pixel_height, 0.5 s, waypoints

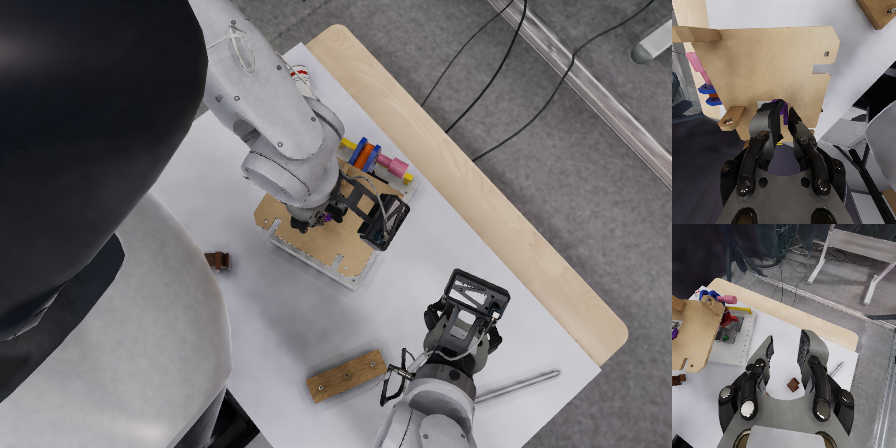R 184 866 142, 36 47 80, 91 1 -41, 34. L -22 896 258, 10 100 0, -52 5 -86, 5. Camera 1115, 0 96 26, 100 0 0

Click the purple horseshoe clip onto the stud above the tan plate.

R474292248500500500501 L324209220501499500495
